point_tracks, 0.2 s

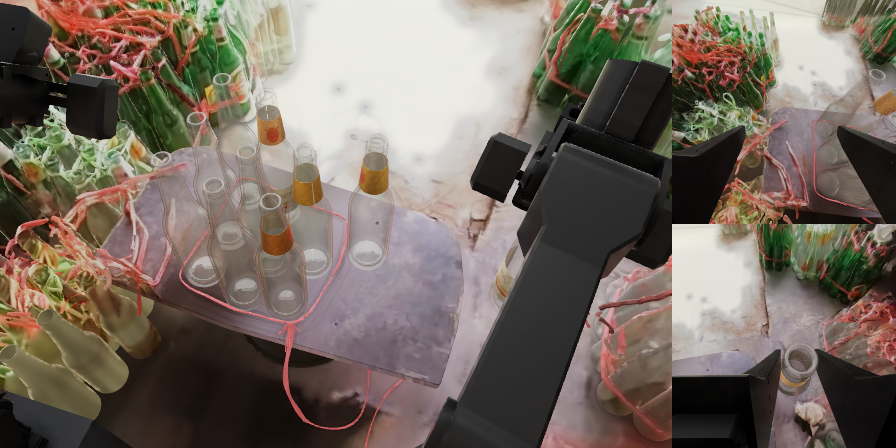R 251 -28 560, 36 -5 93, 85 43 -31, 26. L -305 -150 613, 21 -22 95, 96 21 -17, 86. Camera 696, 0 -58 -82
0: (575.2, 199.4, 0.449)
1: (547.1, 189.6, 0.567)
2: (589.0, 207.4, 0.553)
10: (-6.1, 95.2, 0.499)
11: (118.9, 104.9, 0.605)
12: (40.4, 89.6, 0.622)

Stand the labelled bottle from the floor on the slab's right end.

0: (573.3, 191.7, 0.429)
1: (555.5, 187.9, 0.543)
2: (574.4, 195.6, 0.537)
10: (-6.1, 95.3, 0.499)
11: (119.0, 105.0, 0.605)
12: (40.3, 89.6, 0.622)
